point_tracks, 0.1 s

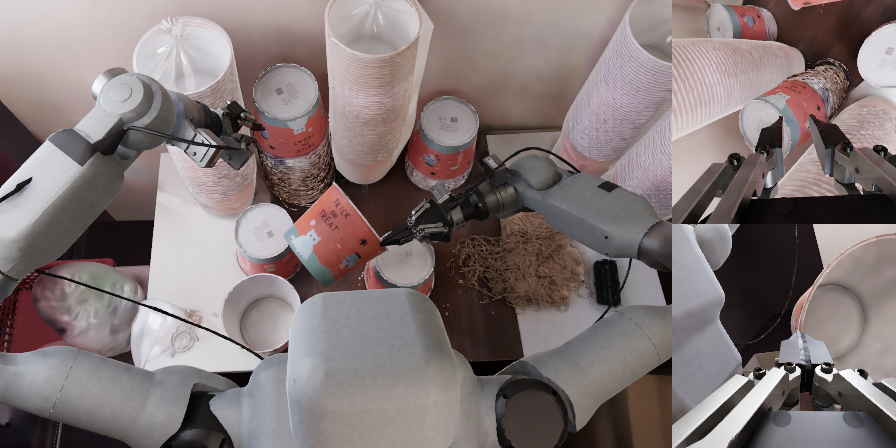R 87 33 1065, -92 39 -5, -32 -68 66, 4. L -138 -158 1030, 38 -7 92, -61 73 31, 22. Camera 1333, -1 -37 -93
0: (445.1, 216.7, 1.071)
1: (386.8, 247.1, 1.057)
2: (381.8, 237.8, 1.073)
10: (217.5, 127.7, 0.919)
11: (249.8, 142.2, 1.036)
12: (263.3, 123.5, 1.024)

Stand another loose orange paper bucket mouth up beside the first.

0: (445.5, 217.2, 1.067)
1: (389.1, 253.1, 1.064)
2: (384.3, 244.8, 1.076)
10: (216.7, 126.1, 0.919)
11: (249.1, 140.6, 1.036)
12: (262.7, 121.4, 1.023)
